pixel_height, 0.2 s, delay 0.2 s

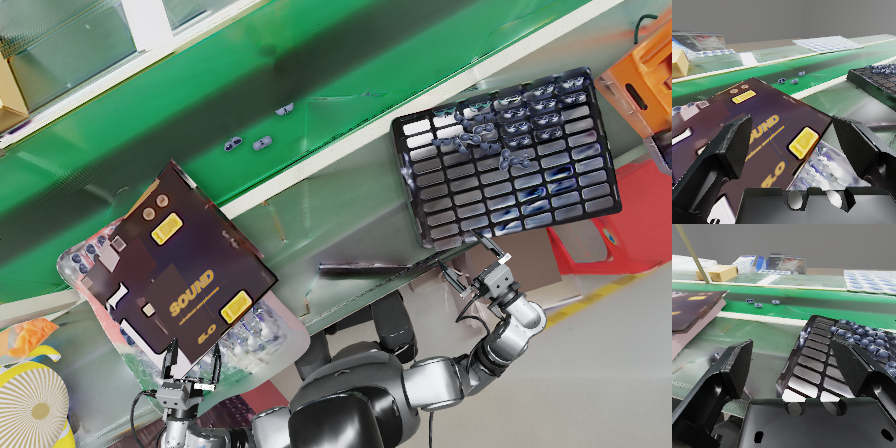R 215 820 -42, -65 26 72, 75 2 66, 80. L -307 829 -238, 8 24 97, 100 -4 -7, 80. Camera 1032, -3 100 1, 100 3 0

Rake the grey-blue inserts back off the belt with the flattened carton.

R450224175500507493500
